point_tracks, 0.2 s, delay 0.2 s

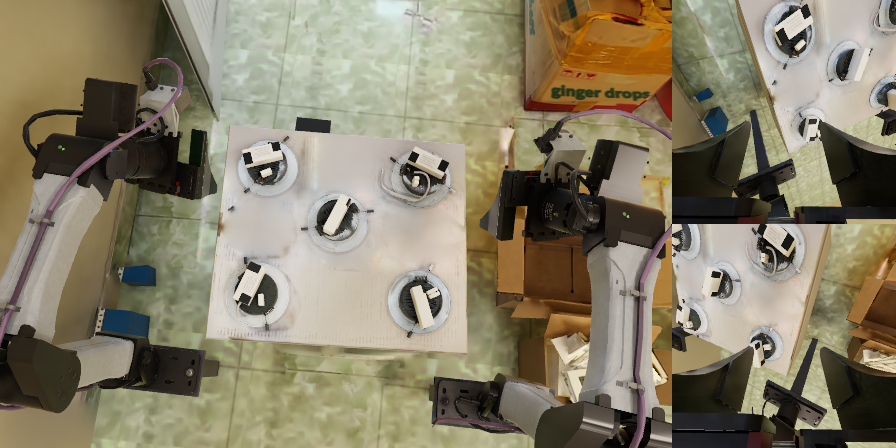R 273 -8 882, -38 -22 90, 93 -5 38, 83. L -237 -71 900, 40 -11 91, 90 22 -37, 86. Camera 1037, 0 -25 -97
0: (566.1, 236.9, 0.774)
1: (482.0, 220.5, 0.863)
2: (535.1, 217.4, 0.902)
10: (134.4, 182.6, 0.790)
11: (215.9, 186.1, 0.880)
12: (162.6, 173.3, 0.919)

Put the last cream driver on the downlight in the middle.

0: (566.0, 237.0, 0.774)
1: (482.0, 220.6, 0.863)
2: (535.1, 217.5, 0.902)
10: (122.4, 187.9, 0.788)
11: (207.6, 190.9, 0.873)
12: (156.6, 177.2, 0.917)
